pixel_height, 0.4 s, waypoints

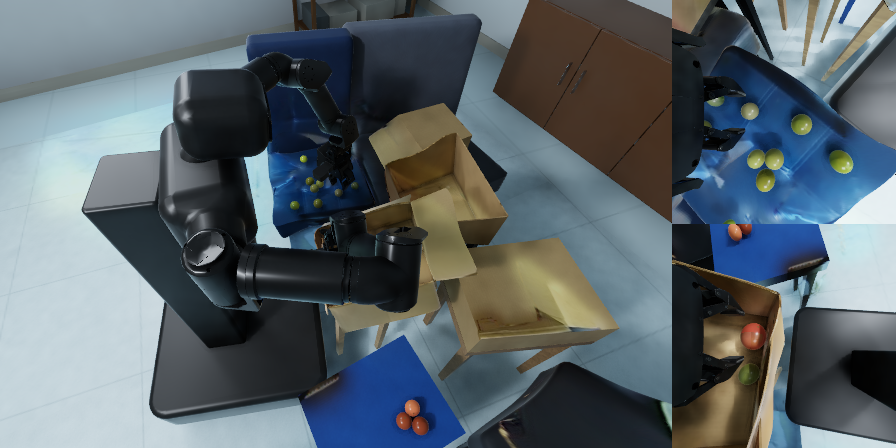R 27 970 494, 3 99 -13, -24 14 96, 62. L 15 1072 997, 0 100 1, -74 -1 67, 52. Camera 1126, 0 80 60, 100 0 0

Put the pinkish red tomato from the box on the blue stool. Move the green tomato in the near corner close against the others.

R342292117499500501499 L339191021500500500499
